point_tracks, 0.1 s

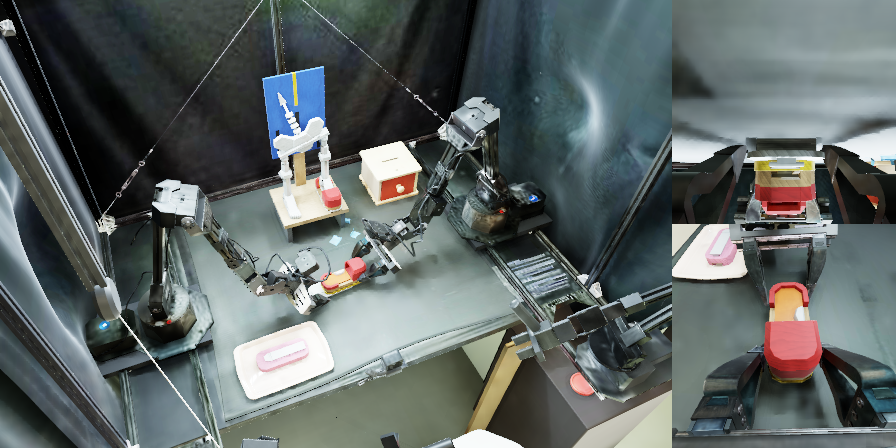R 54 129 1411, -78 62 9, -44 -65 62, 50. L -41 183 1398, 70 15 69, -46 -65 61, 59. Camera 1153, 0 -68 -73
0: (390.3, 244.1, 1.400)
1: (361.6, 280.1, 1.389)
2: (349.7, 262.1, 1.433)
10: (286.9, 288.4, 1.315)
11: (314.6, 280.9, 1.423)
12: (327.5, 302.1, 1.374)

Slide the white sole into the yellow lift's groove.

0: (390.3, 244.1, 1.401)
1: (359.9, 277.5, 1.396)
2: (351.4, 264.5, 1.427)
10: (276.9, 291.1, 1.304)
11: (305.4, 283.7, 1.411)
12: (318.1, 305.0, 1.363)
